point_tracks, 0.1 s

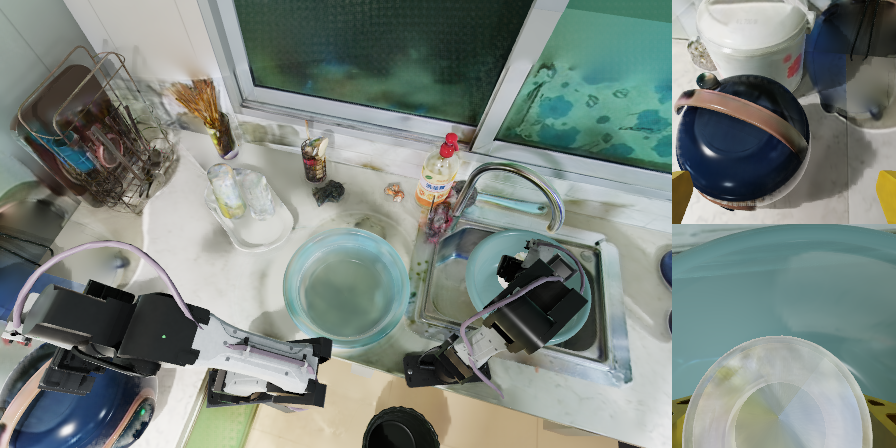R 500 114 1022, 30 -24 92, 92 32 -22, 66. L -393 169 572, -79 20 58, 13 -87 48, 94. Camera 972, -1 -49 -87
0: (530.0, 283.7, 0.911)
1: (505.8, 261.1, 1.031)
2: (538.9, 272.1, 1.013)
10: (109.4, 333.9, 0.502)
11: (90.8, 300.1, 0.599)
12: (55.6, 376.8, 0.544)

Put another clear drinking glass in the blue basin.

0: (533.5, 283.9, 0.927)
1: (515.1, 263.2, 1.042)
2: (531.8, 268.6, 1.035)
10: (109.4, 334.0, 0.502)
11: (90.8, 300.1, 0.599)
12: (55.5, 376.9, 0.544)
